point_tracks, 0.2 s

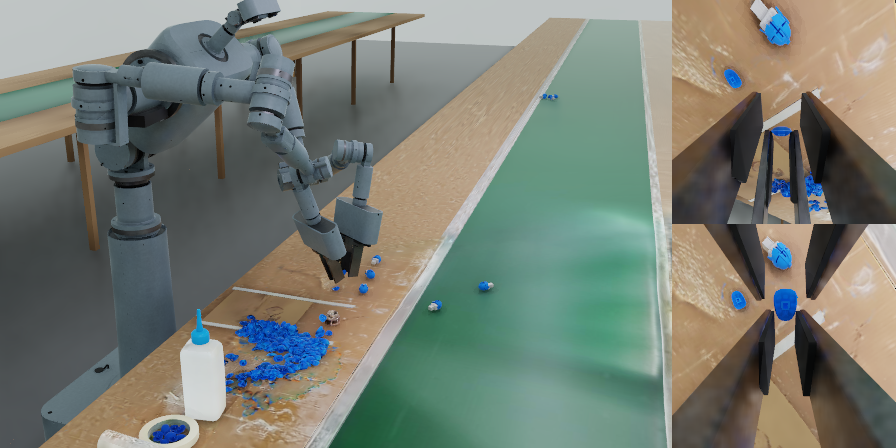R 0 131 1941, 31 80 52, 56 29 -77, 15. L 34 118 1961, -14 96 24, 58 28 -77, 30. Camera 865, 0 -94 -34
0: (321.0, 238.2, 1.879)
1: (332.0, 272.7, 1.955)
2: (339.8, 277.4, 1.927)
10: (356.1, 224.9, 1.933)
11: (354.9, 272.5, 1.942)
12: (343.5, 266.4, 1.980)

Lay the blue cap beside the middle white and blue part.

0: (321.0, 238.2, 1.879)
1: (332.3, 273.0, 1.953)
2: (339.3, 277.2, 1.929)
10: (354.9, 225.4, 1.930)
11: (353.9, 273.0, 1.941)
12: (342.5, 266.8, 1.979)
